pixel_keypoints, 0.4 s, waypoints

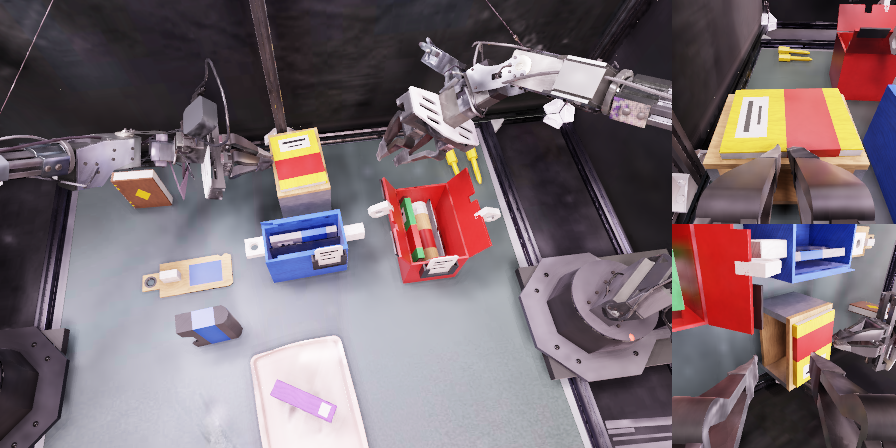R 84 -105 657, -65 32 69, -75 -15 -64, 36. L -121 -113 749, 90 0 44, 21 88 -43, 3. Camera 732, 0 -44 -90

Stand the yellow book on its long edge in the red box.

R603324592536378540523355533 L368394502439409503438396500
